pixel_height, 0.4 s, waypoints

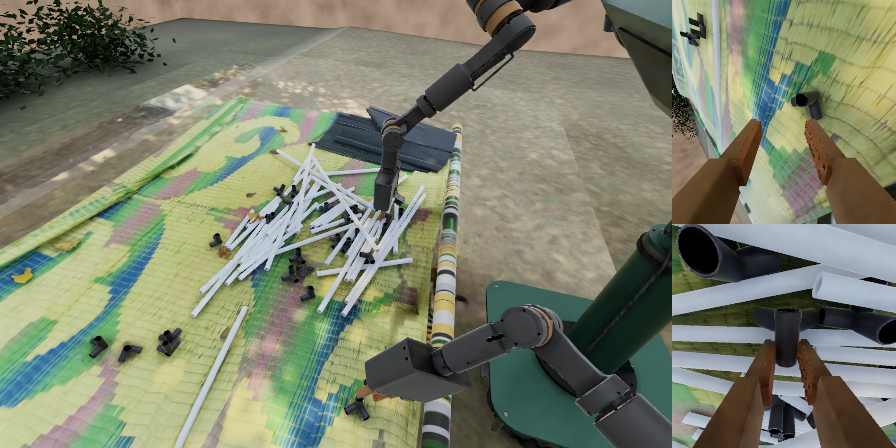R 147 629 803, 1 100 0, -32 0 -95, 14. L 61 585 246, -63 77 3, 77 63 11, 30. Camera 668, 0 64 77, 100 0 0

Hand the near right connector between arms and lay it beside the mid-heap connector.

R385198093500500500494 L372395081500500500499
